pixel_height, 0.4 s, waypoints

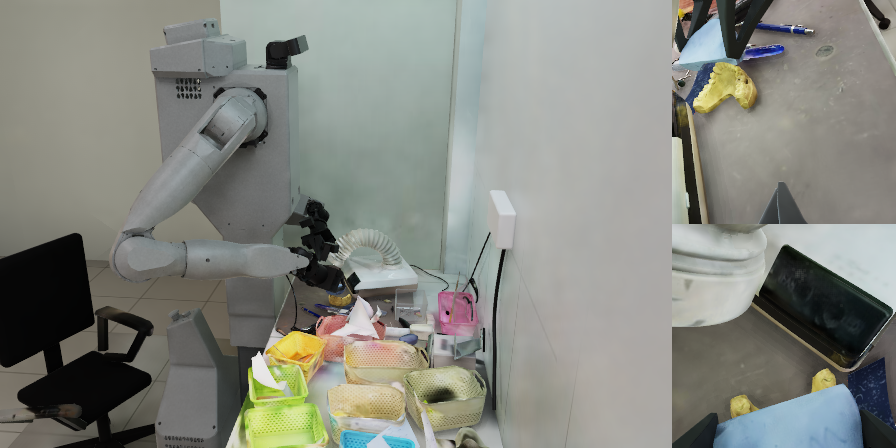R -6 817 1705, 48 62 62, 80 -1 -60, 62. L -57 806 1883, 3 42 -91, -91 38 15, 0. Camera 883, 0 34 94, 100 0 0

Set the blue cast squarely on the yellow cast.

R336284062499501500490 L319258077500500500500
